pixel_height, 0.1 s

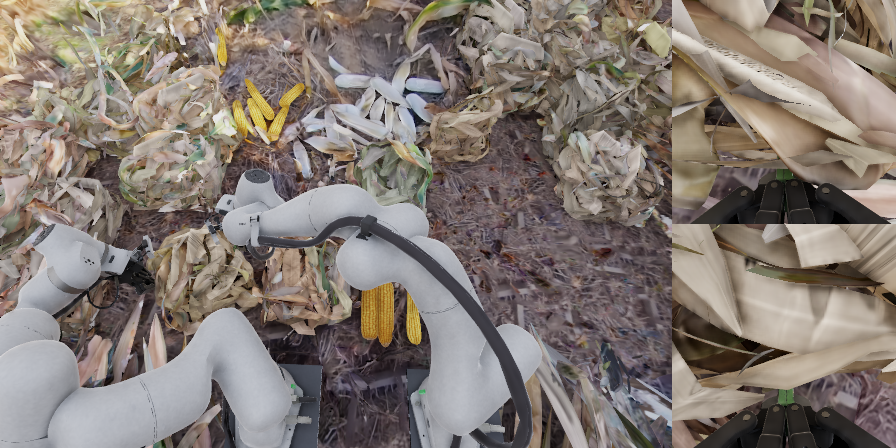R -338 1089 598, -35 93 -13, -54 -9 84, 0. L -554 1067 451, 43 90 -1, 51 -25 -82, 1. Camera 1245, -1 85 53, 100 1 0

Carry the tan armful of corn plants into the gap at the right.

R239248154500500500501 L158288176500500500499
